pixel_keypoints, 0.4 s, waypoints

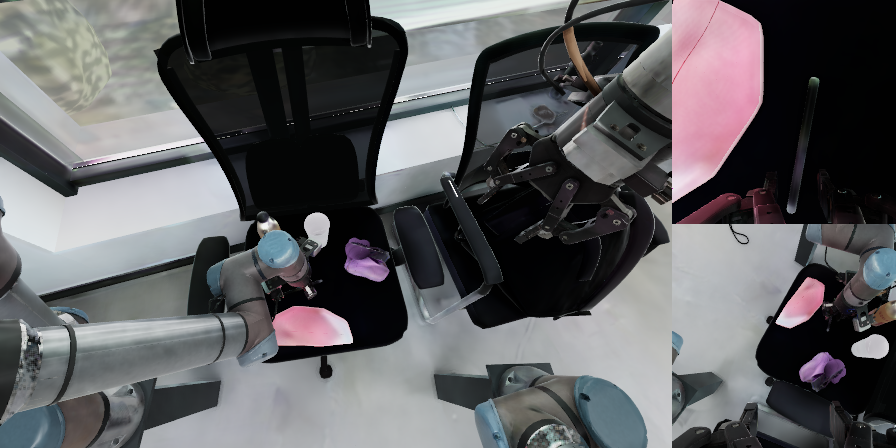R 224 -12 354, -18 48 86, -58 -76 31, 61. L -89 180 820, 11 43 90, -51 -75 42, 36. Camera 950, 0 -47 -88

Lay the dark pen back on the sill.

R758390501690520503646456499 L451578510459578512466607506
